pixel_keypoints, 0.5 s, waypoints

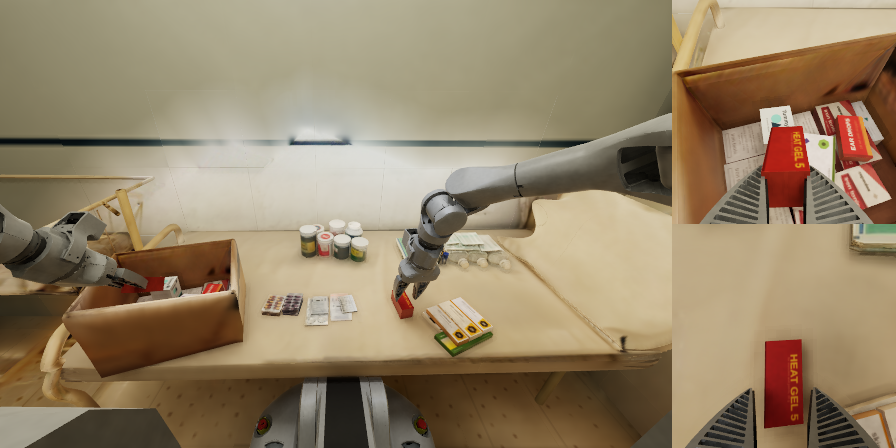R 214 219 753, -4 74 67, 99 -6 13, 50. L -500 148 606, -2 46 89, 100 -1 3, 34. Base. Camera 604, 0 -89 -45

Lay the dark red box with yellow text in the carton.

R581573498558609498582606500 L263584522312602518294603519 B499500500
